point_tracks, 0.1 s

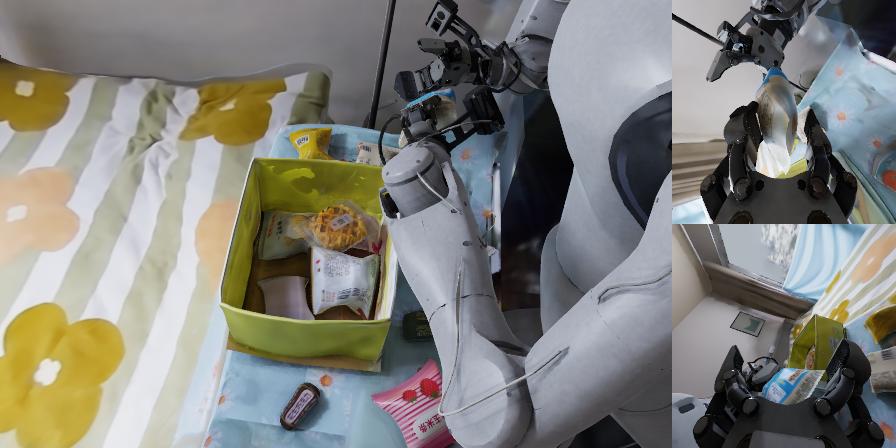R 118 -273 1114, -96 6 -27, -23 38 90, 119. L 158 -170 1065, 18 -52 84, 49 79 38, 57. Camera 923, 0 -63 -77
0: (466.4, 67.0, 1.146)
1: (417.6, 41.3, 1.051)
2: (391.6, 89.7, 1.176)
10: (426.2, 152.5, 0.965)
11: (441.0, 141.3, 1.080)
12: (420.8, 101.8, 1.051)

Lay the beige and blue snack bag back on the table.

0: (463.5, 55.2, 1.138)
1: (412.9, 39.1, 1.045)
2: (393.0, 89.6, 1.163)
10: (436.4, 150.1, 0.985)
11: (446.7, 148.0, 1.104)
12: (433.4, 107.0, 1.079)
